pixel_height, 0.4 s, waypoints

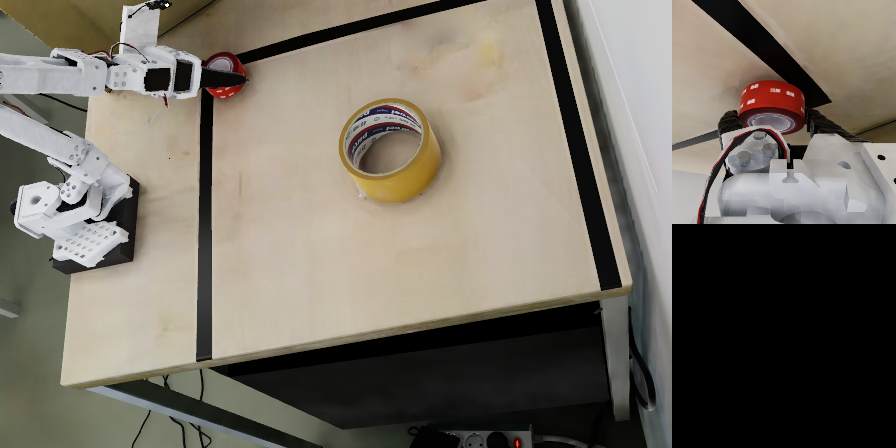R -378 616 527, 32 80 51, -84 -1 54, 51. Camera 637, -31 85 42, 94 34 0

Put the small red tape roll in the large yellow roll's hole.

R221055069501519499487
